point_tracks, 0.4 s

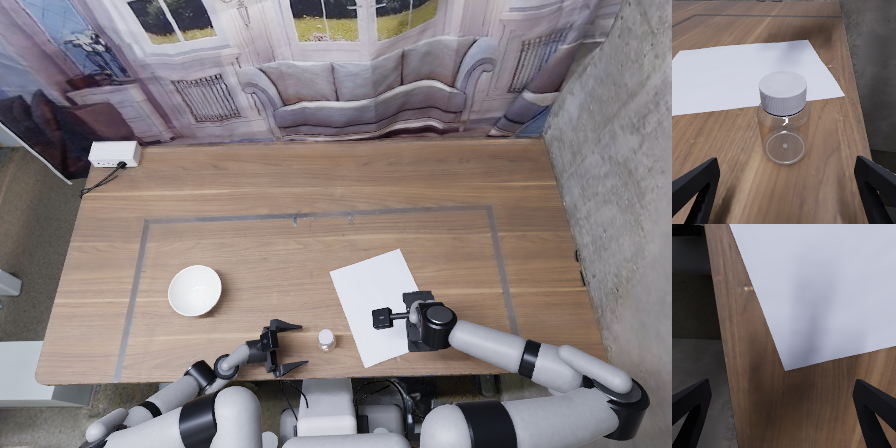R 191 247 1083, 2 47 88, -4 -88 47, 89. L -89 305 1151, 95 -7 31, 20 88 -43, 85. Camera 1221, -1 -45 -89
0: (424.3, 312.9, 0.977)
1: (419.3, 351.3, 1.057)
2: (413.8, 305.9, 1.108)
10: (252.9, 352.0, 1.114)
11: (304.3, 365.8, 1.128)
12: (297.3, 324.4, 1.174)

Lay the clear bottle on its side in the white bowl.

10: (262.9, 350.1, 1.123)
11: (313.7, 363.9, 1.137)
12: (306.4, 322.7, 1.182)
